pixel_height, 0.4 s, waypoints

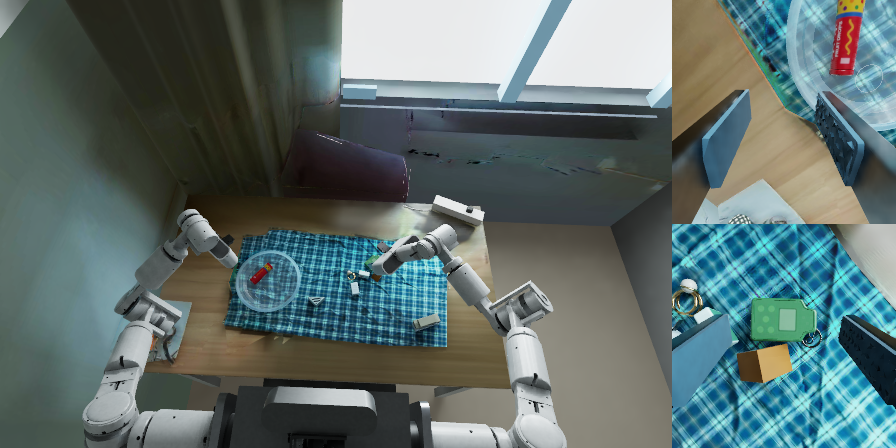R 162 1219 538, -29 90 31, 72 -1 69, 72. L -355 1155 506, 6 99 8, 75 1 -67, 41. Camera 1288, 1 87 49, 100 -1 0

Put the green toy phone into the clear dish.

R374261024500504500501 L228259133500500500499
